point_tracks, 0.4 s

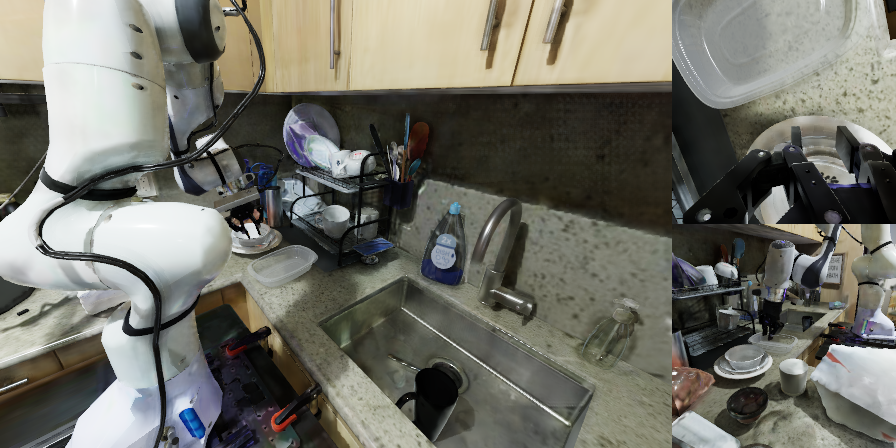R -292 34 951, 25 84 48, -90 38 -19, 30. Camera 702, 2 -91 -41
0: (239.2, 203.9, 0.893)
1: (260.3, 230.8, 0.956)
2: (246.6, 236.4, 0.946)

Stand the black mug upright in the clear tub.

0: (253.3, 211.6, 0.836)
1: (272.8, 240.3, 0.901)
2: (258.2, 246.1, 0.887)
